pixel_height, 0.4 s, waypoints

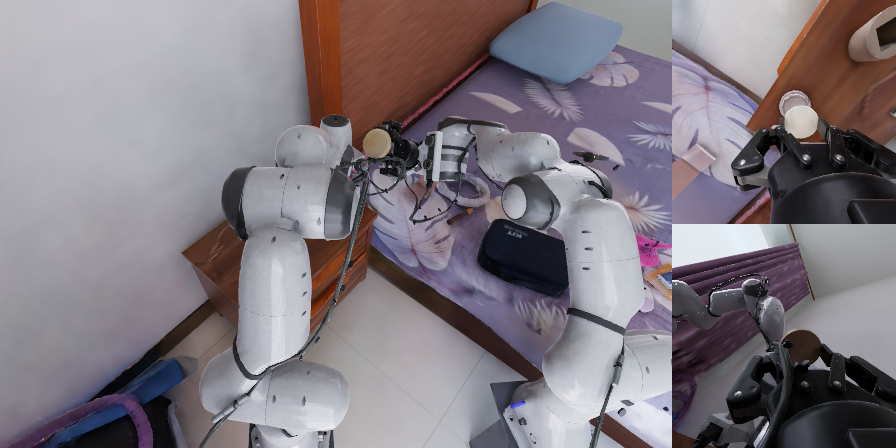R 105 658 769, -59 -65 -49, 6 -64 77, 73. L 2 972 834, 0 100 2, -99 0 10, 62. Camera 1053, 0 79 62, 100 0 0

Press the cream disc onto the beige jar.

R378144395500500500460 L336205097498500500460
